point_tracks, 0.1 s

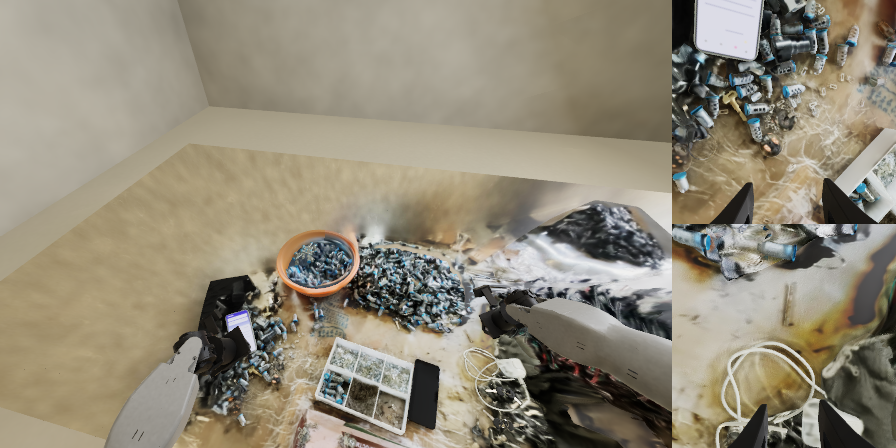R 466 316 833, 5 56 83, 95 -29 14, 27. L -250 335 726, 13 40 91, 81 -57 13, 36. Base. Head 0 42. Camera 951, 0 -74 -67
0: (507.5, 316.7, 0.734)
1: (482.3, 330.4, 0.829)
2: (495.6, 325.1, 0.836)
10: (218.1, 351.5, 0.617)
11: (250.8, 343.7, 0.730)
12: (232.8, 357.0, 0.722)
base: (0.000, 0.000, 0.000)
head: (0.000, 0.735)

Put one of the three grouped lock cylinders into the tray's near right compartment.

0: (507.6, 316.6, 0.734)
1: (482.4, 330.3, 0.830)
2: (495.6, 325.1, 0.836)
10: (218.1, 351.5, 0.617)
11: (250.7, 343.8, 0.730)
12: (232.7, 356.9, 0.722)
base: (0.009, -0.003, 0.004)
